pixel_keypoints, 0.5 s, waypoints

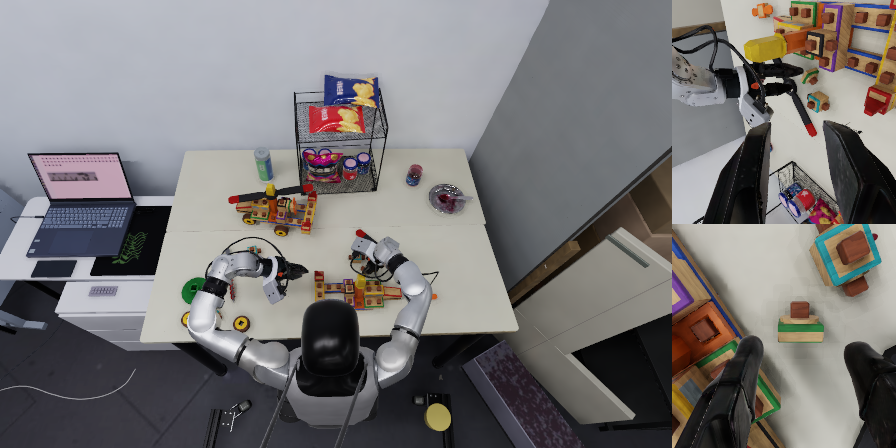R 113 138 1216, -24 40 88, 47 -74 47, 44. L -96 139 1016, 78 22 58, -62 42 66, 29. Camera 1169, 2 -53 -85

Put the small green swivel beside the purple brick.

R543551530526581526535555529 L443544521472561525486548515
